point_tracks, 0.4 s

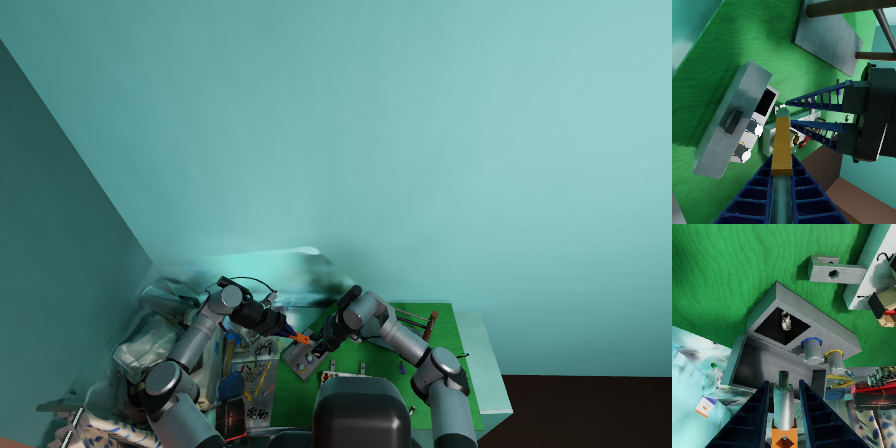R -64 425 1134, -45 62 64, -2 71 -70, 27. L -145 380 1093, 72 50 49, 70 -50 -52, 14. Camera 1267, -2 -71 -71
0: (333.1, 330.0, 1.057)
1: (318.4, 337.3, 1.150)
2: (317.6, 350.4, 1.117)
10: (264.8, 322.9, 1.034)
11: (296.8, 333.6, 1.084)
12: (290.6, 336.7, 1.102)

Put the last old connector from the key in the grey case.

0: (332.3, 331.2, 1.063)
1: (317.7, 338.3, 1.157)
2: (316.9, 351.5, 1.124)
10: (264.7, 322.7, 1.033)
11: (295.5, 334.0, 1.086)
12: (291.8, 335.8, 1.097)
